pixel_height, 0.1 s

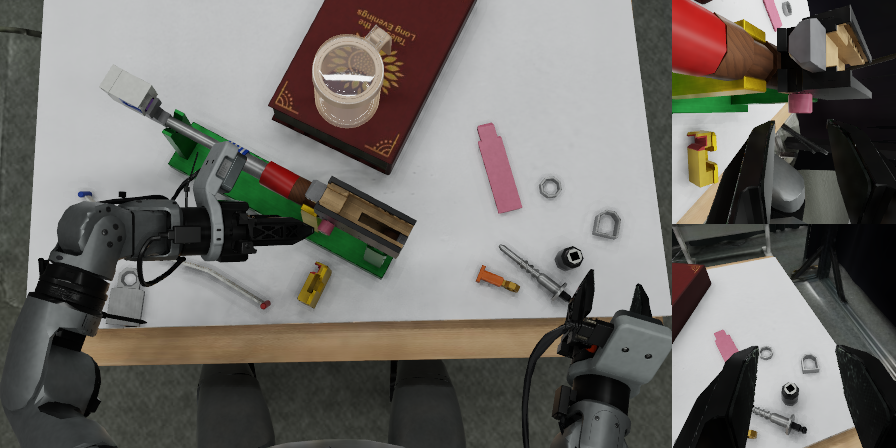R 271 740 74, 29 34 90, 95 0 -31, 44. L -41 806 144, 90 43 10, 44 -87 -23, 29. Camera 952, 0 98 18, 100 0 0

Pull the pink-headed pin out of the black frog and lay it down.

R614288212500500500501 L308229141500501501499
